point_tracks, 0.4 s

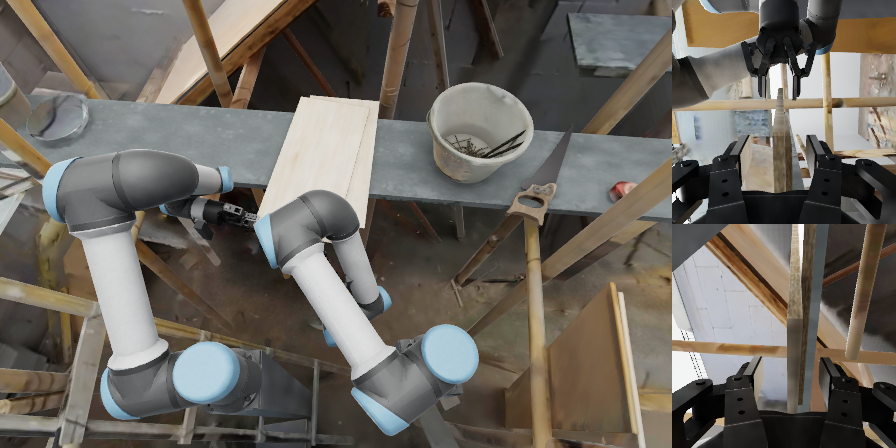R -55 51 1153, -23 -88 41, 3 42 91, 42. L -248 -8 1189, 97 21 -13, 3 42 91, 43. Camera 1049, -2 -45 -89
0: (326.2, 279.1, 1.104)
1: (316.7, 237.2, 1.125)
2: (318.2, 245.1, 1.181)
10: (218.9, 213.6, 1.205)
11: (257.4, 225.7, 1.217)
12: (252.9, 217.1, 1.161)

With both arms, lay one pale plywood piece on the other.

0: (326.2, 284.8, 1.052)
1: (312.7, 241.6, 1.072)
2: (314.4, 249.7, 1.128)
10: (202.2, 206.6, 1.167)
11: (242.1, 219.1, 1.180)
12: (236.6, 209.8, 1.123)
